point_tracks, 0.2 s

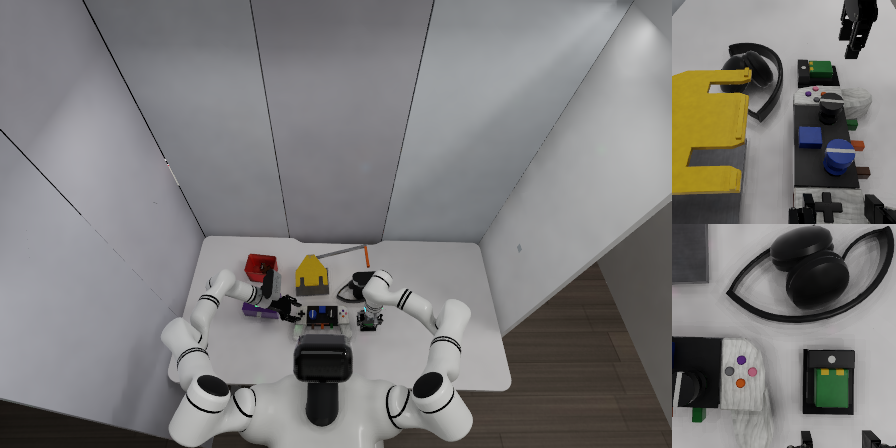R 116 355 1284, -1 58 82, 100 -4 4, 45. L -141 316 1307, 66 42 63, 3 82 -58, 46. Camera 1337, 1 -57 -82
0: (371.7, 311.5, 1.186)
1: (359.4, 324.8, 1.283)
2: (377.8, 323.9, 1.285)
10: (271.4, 302.1, 1.231)
11: (296.7, 320.4, 1.288)
12: (297.2, 302.9, 1.326)

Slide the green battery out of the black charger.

0: (373.6, 312.2, 1.188)
1: (361.1, 325.1, 1.286)
2: (379.5, 324.5, 1.287)
10: (271.4, 302.1, 1.231)
11: (296.7, 320.4, 1.288)
12: (297.2, 302.8, 1.326)
